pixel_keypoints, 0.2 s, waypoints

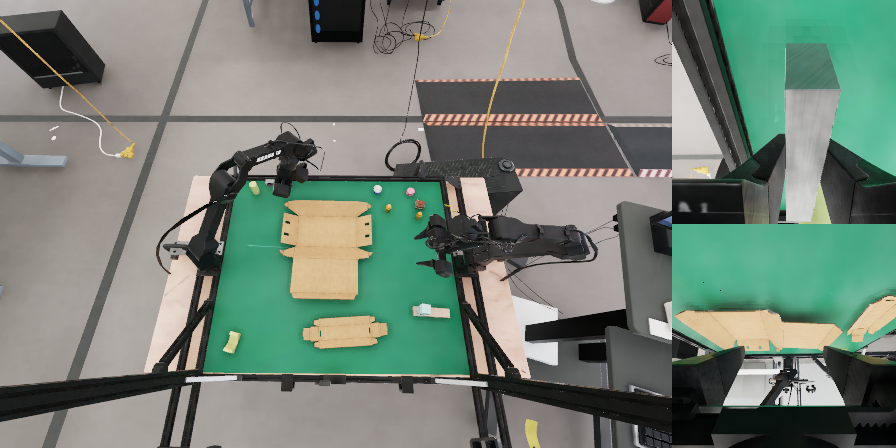R 263 84 921, -72 27 64, -3 91 -42, 80. L -222 -162 1151, -37 36 86, -6 91 -41, 16. Camera 1027, -1 -41 -91

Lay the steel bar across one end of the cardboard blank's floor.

R619526499581518500584562501 L452425428458451449457443442
